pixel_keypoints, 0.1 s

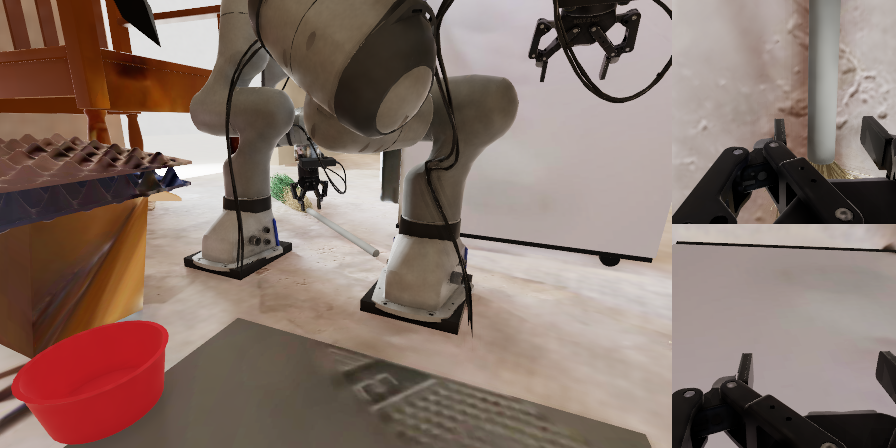R 430 -264 638, 20 73 66, -91 -12 40, 87. L -90 -58 1265, 6 99 15, -91 12 -40, 58. Camera 333, 0 -96 -29

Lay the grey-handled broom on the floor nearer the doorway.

L474431502467481504484479500
